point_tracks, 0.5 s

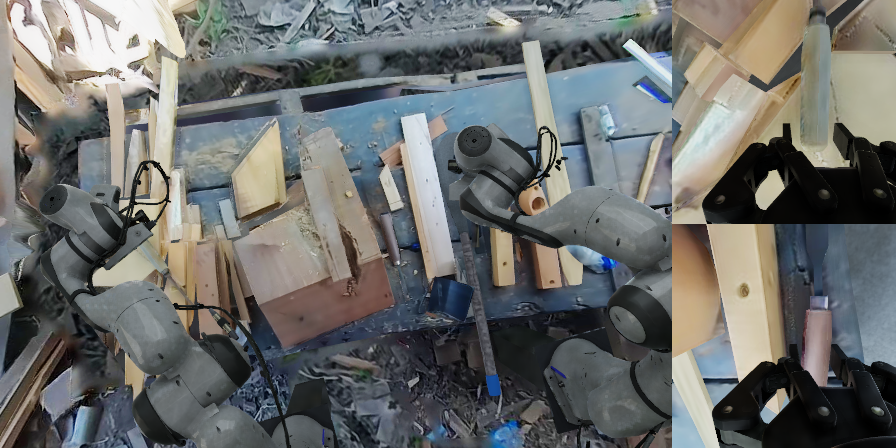R 375 -141 1409, 26 9 96, -96 -5 26, 40. L -515 40 1383, 16 26 95, -77 63 -4, 52. Camera 1424, 0 -6 -100
0: (475.3, 162.7, 1.294)
1: (487.2, 171.8, 1.401)
2: (464.0, 171.3, 1.417)
10: (115.1, 227.5, 1.269)
11: (130.0, 247.8, 1.382)
12: (151.5, 230.5, 1.385)

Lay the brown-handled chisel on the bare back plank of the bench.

0: (474.7, 164.5, 1.299)
1: (485.7, 173.0, 1.407)
2: (462.5, 172.3, 1.422)
10: (116.4, 230.2, 1.266)
11: (130.6, 249.5, 1.379)
12: (152.4, 232.5, 1.382)
